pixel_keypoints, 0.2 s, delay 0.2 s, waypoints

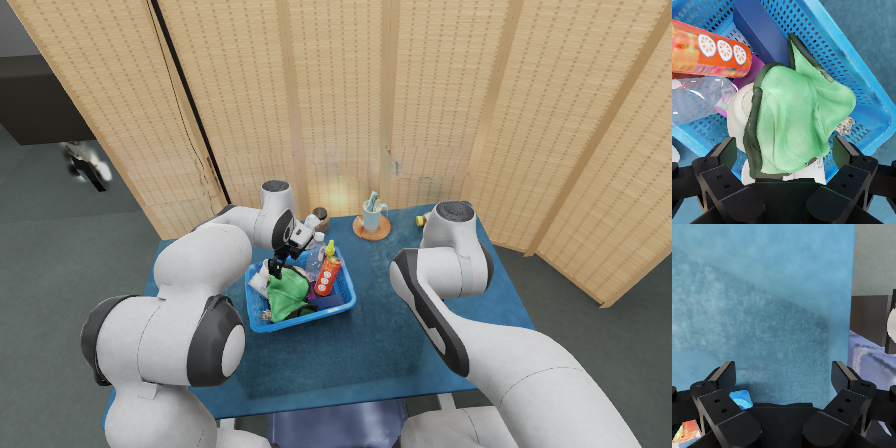R 234 183 866, 3 64 77, 7 77 -64, 85. L -159 139 1058, -2 72 69, -45 61 -65, 85. Camera 1096, -3 -66 -76

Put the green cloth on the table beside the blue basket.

L449533520443587519461554517
